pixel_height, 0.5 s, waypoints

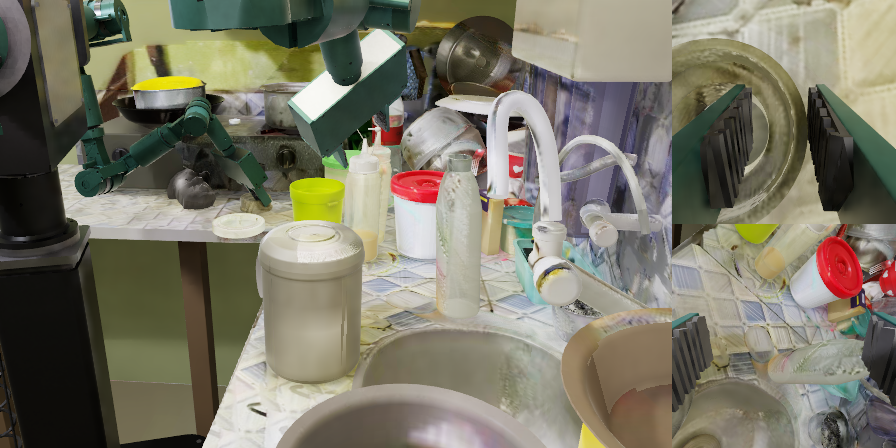R 37 175 824, 15 64 75, 75 -57 34, 73. L -193 469 1463, 42 85 31, 60 0 -80, 26. Camera 503, 0 35 94, 100 0 0

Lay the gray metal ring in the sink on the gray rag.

R361140328500500500499 L263198036500500499475
